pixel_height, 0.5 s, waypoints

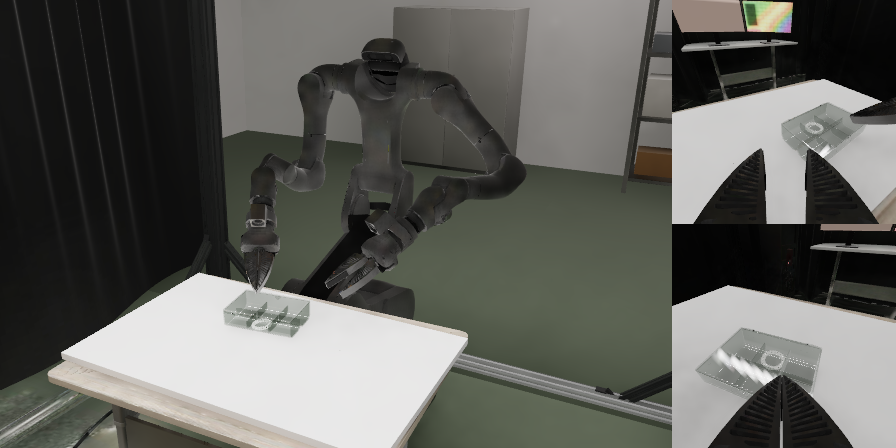R -201 742 1560, 1 58 -81, -100 0 -1, 0. L 5 708 1493, -74 47 -47, -54 0 84, 55. Camera 809, 0 34 94, 100 0 0

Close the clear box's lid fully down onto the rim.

R252262120495500500560 L338287101500500500501
